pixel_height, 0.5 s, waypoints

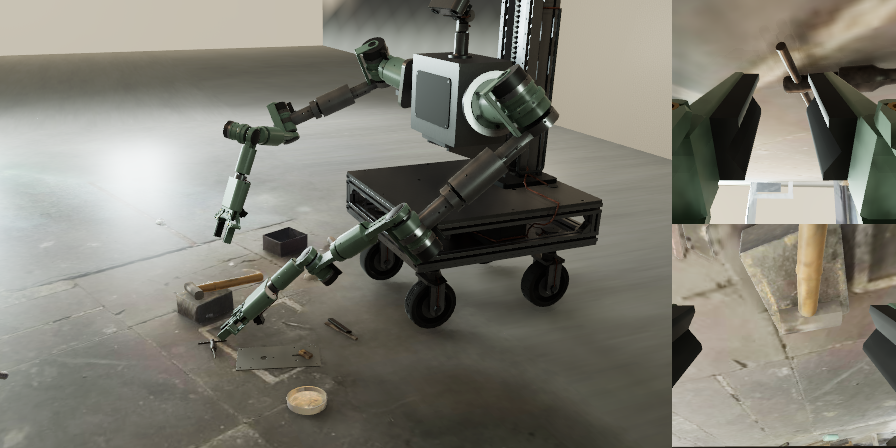R -352 742 1888, -30 91 -28, 48 -11 -87, 75. L -307 909 1621, -70 71 6, -7 2 -100, 24. Camera 946, 0 34 94, 100 0 0

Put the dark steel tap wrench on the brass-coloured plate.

R222240204501500499501 L223336022500500500476
